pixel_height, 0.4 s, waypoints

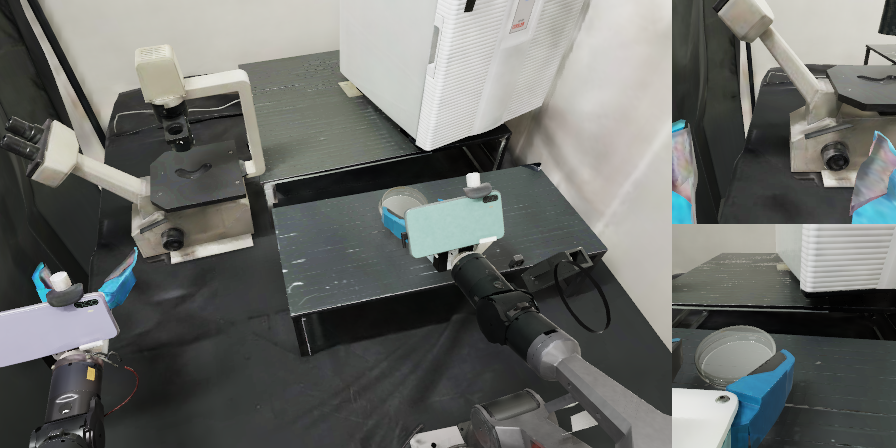R 143 590 559, -23 26 94, 97 -1 24, 95. L -408 572 434, -28 7 96, 96 0 28, 109. Camera 776, 0 75 66, 100 1 0

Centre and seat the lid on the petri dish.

R409209179509499503495 L085256214502498500500
